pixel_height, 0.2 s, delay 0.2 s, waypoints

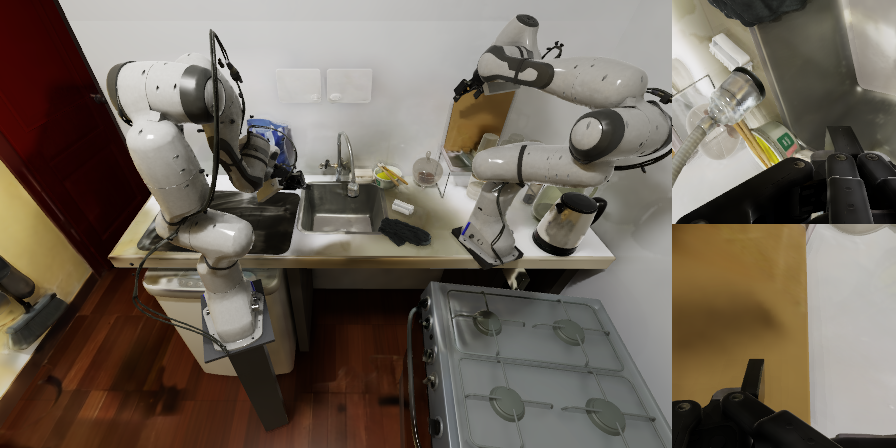R 504 495 1254, -16 86 48, -94 1 -33, 89. L -110 732 996, 75 61 24, -66 69 30, 2. Camera 908, 0 68 73, 100 0 0

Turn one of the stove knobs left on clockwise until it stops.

L333213150439504487499
